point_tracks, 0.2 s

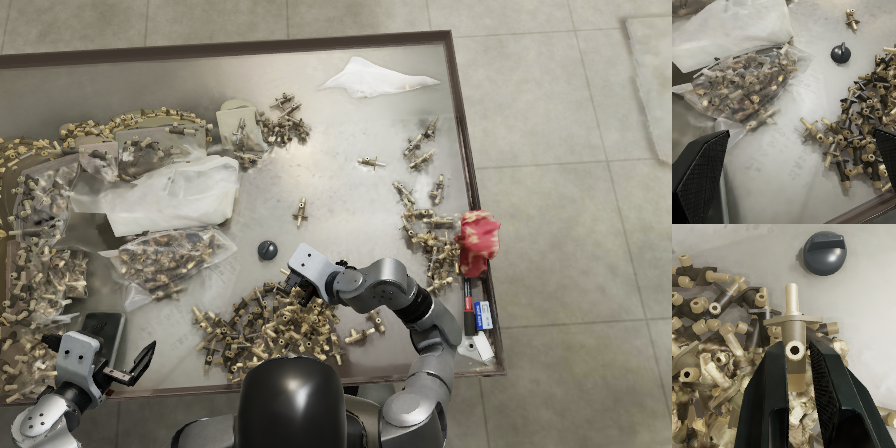R -66 102 934, -61 -2 79, 51 -78 37, 12. L -318 170 769, 28 -52 80, 94 30 -14, 82. Camera 985, -1 -31 -95
0: (340.8, 287.4, 0.839)
1: (295.7, 286.8, 0.928)
2: (305.0, 272.4, 0.940)
10: (70.7, 399.2, 0.673)
11: (156.6, 347.0, 0.762)
12: (96.8, 324.9, 0.776)

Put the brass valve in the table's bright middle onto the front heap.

0: (343.0, 295.4, 0.855)
1: (299.6, 297.9, 0.943)
2: (303.9, 288.3, 0.951)
10: (70.6, 399.2, 0.672)
11: (156.5, 347.0, 0.762)
12: (96.7, 324.9, 0.776)
